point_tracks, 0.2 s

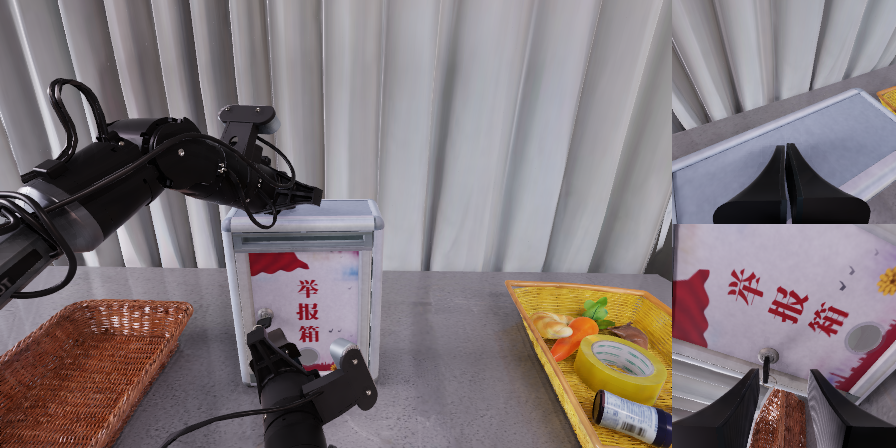R -69 160 473, -23 -32 92, 35 85 39, 35. L -64 -34 505, 40 13 91, 90 15 -41, 0. Camera 461, 0 -92 -38
0: (293.9, 424.8, 0.363)
1: (273.6, 332.3, 0.462)
2: (290.7, 362.9, 0.484)
10: (232.7, 178.8, 0.396)
11: (295.5, 200.6, 0.501)
12: (283.3, 198.8, 0.509)

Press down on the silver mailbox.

0: (280.3, 424.0, 0.355)
1: (261.2, 329.6, 0.453)
2: (276.5, 360.8, 0.475)
10: (227.4, 170.3, 0.385)
11: (292.7, 192.9, 0.490)
12: (280.2, 191.0, 0.498)
